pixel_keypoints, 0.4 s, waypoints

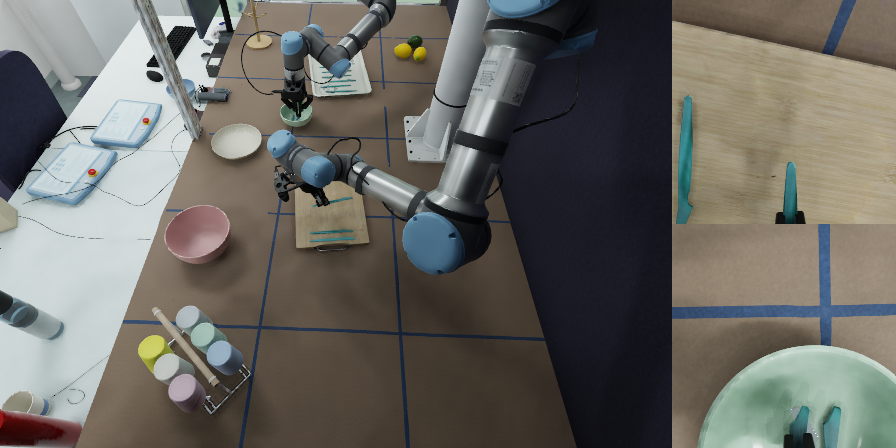R -157 -466 1482, 0 56 83, -100 -4 2, 9. L -36 -75 1176, 35 44 83, -29 -79 54, 9. Camera 994, 0 -57 -82

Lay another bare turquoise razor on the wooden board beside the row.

R460298500464336500461335500 L472459479487487474487494478
